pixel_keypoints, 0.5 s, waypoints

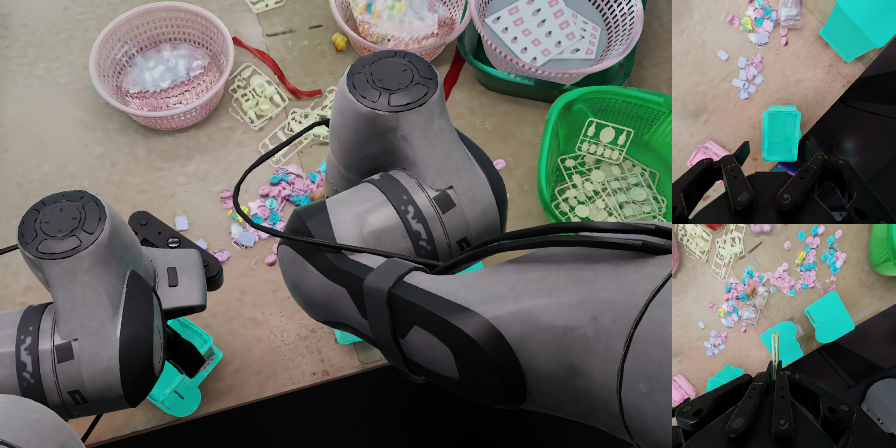R 21 44 830, -5 44 90, 95 29 -9, 9. L -221 151 859, -1 44 90, 82 51 -24, 88. Camera 955, 0 -43 -90

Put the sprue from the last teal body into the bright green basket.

R597462510568530506584535510 L308655530364735526300658528
